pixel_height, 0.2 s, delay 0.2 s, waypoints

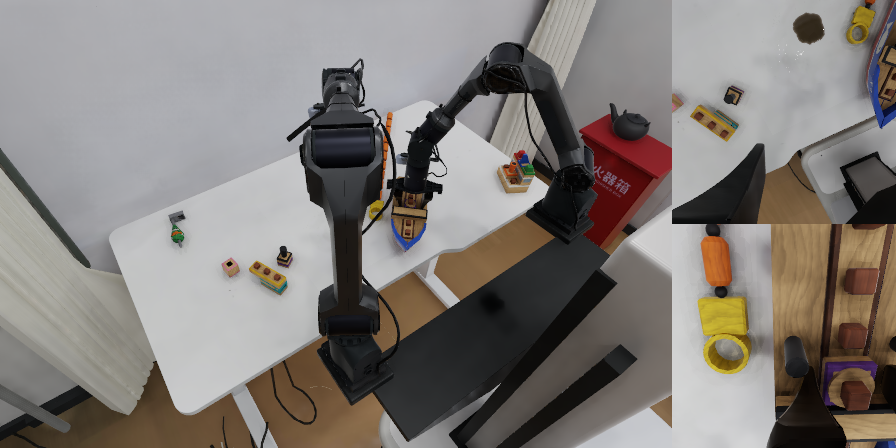R 207 864 795, 2 100 0, 99 -2 -16, 50. L 8 621 676, 1 100 9, 99 -2 14, 115. Camera 932, 0 77 64, 100 0 0

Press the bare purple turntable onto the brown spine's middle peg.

R410203074501500502501 L341168312500500500501
